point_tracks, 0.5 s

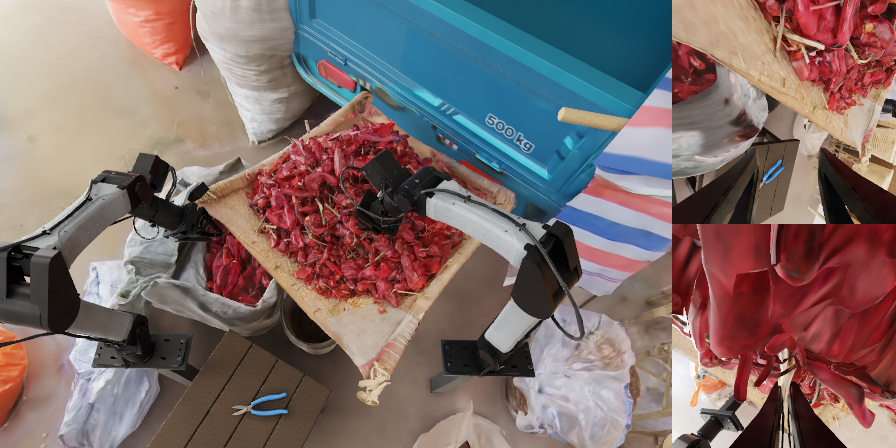R 60 2 919, -42 30 86, 81 56 20, 7. L -289 24 916, 66 38 65, 75 -20 -64, 44. Camera 1428, 3 -50 -87
0: (389.2, 208.0, 0.815)
1: (357.2, 221.8, 0.916)
2: (366.4, 228.3, 0.921)
10: (163.0, 213.6, 0.839)
11: (219.3, 231.8, 0.896)
12: (204.3, 236.8, 0.937)

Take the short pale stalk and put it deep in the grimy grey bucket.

0: (370.5, 225.3, 0.812)
1: (334.4, 231.0, 0.906)
2: (342.0, 236.4, 0.915)
10: (186.7, 214.5, 0.822)
11: (244.7, 231.5, 0.862)
12: (231.6, 239.6, 0.907)
